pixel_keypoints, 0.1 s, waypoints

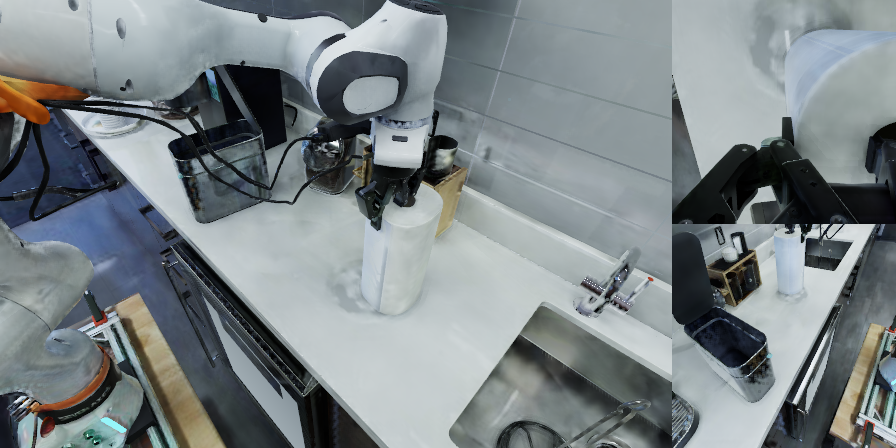R 92 -12 667, 0 71 71, 81 -42 42, 48. Camera 698, 0 -74 -68

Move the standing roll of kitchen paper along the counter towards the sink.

R558386485531488473570458491
